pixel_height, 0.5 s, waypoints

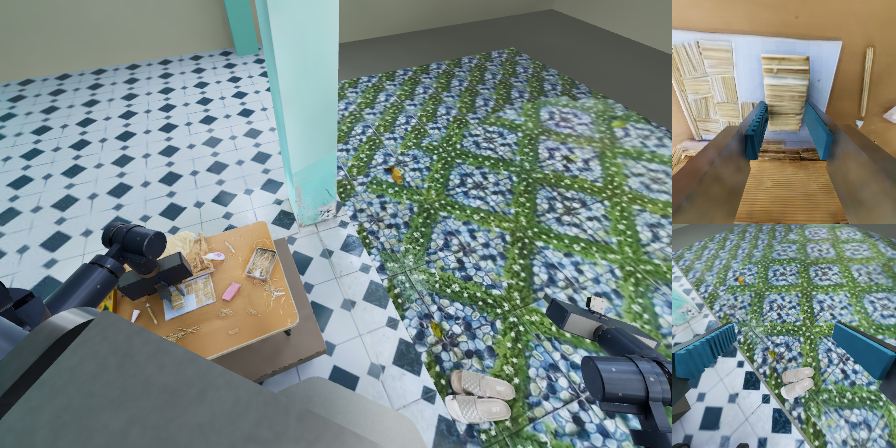R 586 692 289, 27 68 68, 92 1 -38, 92. L -484 835 376, 0 100 -1, -87 -1 -49, 33. Base. Head 22 52. Camera 860, 1 79 62, 100 -1 0

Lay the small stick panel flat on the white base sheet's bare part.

R569305168500500500499 L177296018500500500497 B500500500 E500500
